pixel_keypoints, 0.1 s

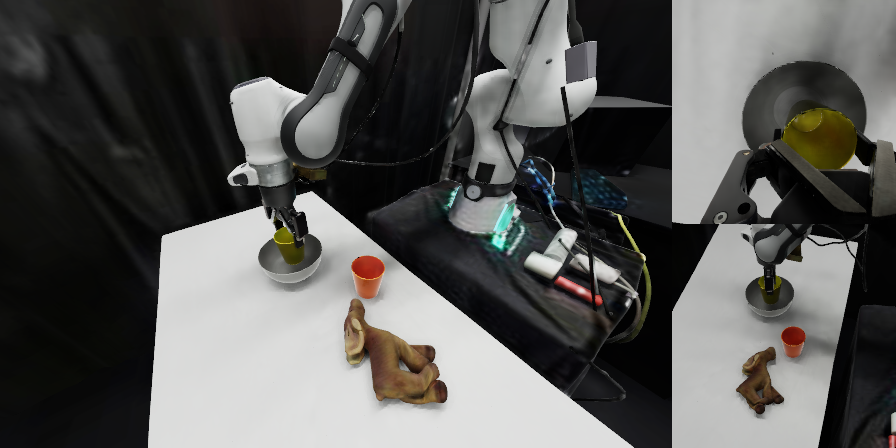R -118 39 566, 7 82 57, 72 35 -60, 77. Camera 456, -5 -82 -57

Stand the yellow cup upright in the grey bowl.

R443473522447525498459539542
